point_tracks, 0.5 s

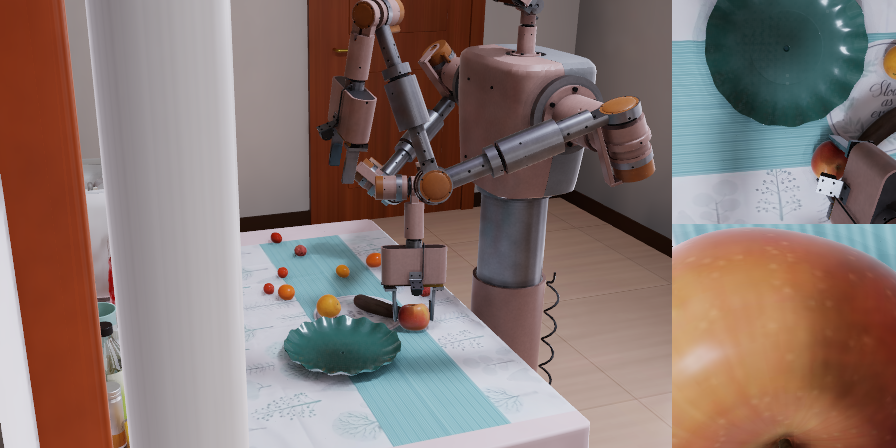R 175 206 1891, 1 99 17, -100 2 -7, 74. L 10 -106 1585, -14 90 42, -29 -44 85, 78. Camera 878, 0 -94 -35
0: (413.8, 263.0, 1.870)
1: (434.0, 314.4, 1.894)
2: (392.7, 315.4, 1.888)
10: (351.1, 107.4, 1.535)
11: (334.0, 158.1, 1.626)
12: (349.2, 178.1, 1.543)

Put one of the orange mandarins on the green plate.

0: (413.0, 255.5, 1.866)
1: (434.3, 307.0, 1.889)
2: (391.2, 308.2, 1.884)
10: (351.1, 107.3, 1.535)
11: (334.0, 158.0, 1.626)
12: (349.2, 178.0, 1.543)
